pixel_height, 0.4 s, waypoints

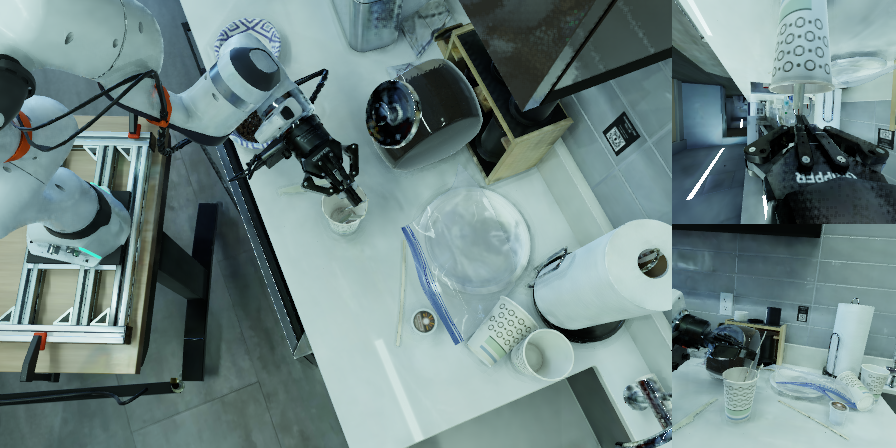R 30 905 330, 61 31 -73, 77 0 64, 5. Camera 1071, 0 95 30, 100 0 0

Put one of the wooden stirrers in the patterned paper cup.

R354199165500500500513
